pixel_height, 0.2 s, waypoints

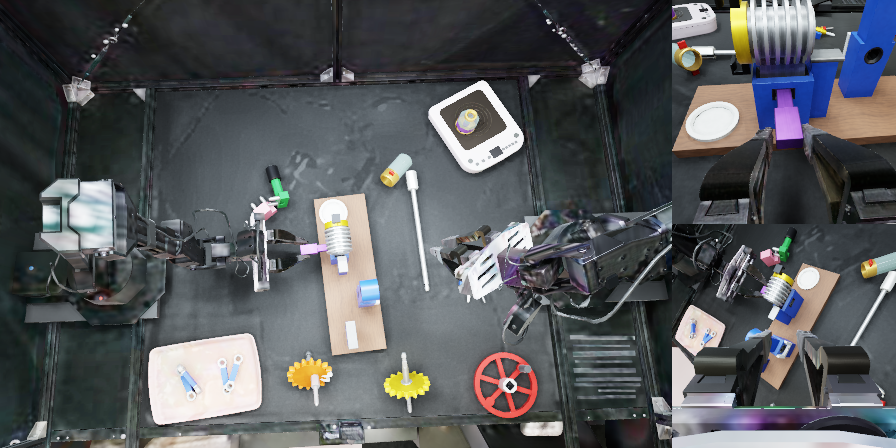R 166 762 146, -63 74 25, 71 42 56, 21. L -69 984 184, 96 25 10, 10 -1 -99, 20. Camera 1053, 0 97 23, 100 0 0

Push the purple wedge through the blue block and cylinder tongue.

R443247291 L308250070500500501480
